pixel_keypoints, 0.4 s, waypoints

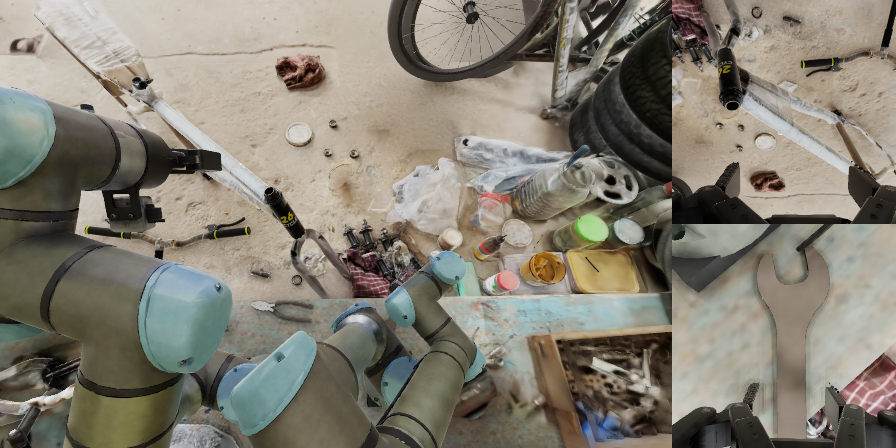R 210 249 953, -13 49 86, -77 -60 23, 58. L -247 -97 512, -1 -13 99, -100 3 -1, 88. Camera 1135, 3 -38 -93

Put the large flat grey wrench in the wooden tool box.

R581603504579635502556607504 L307403500
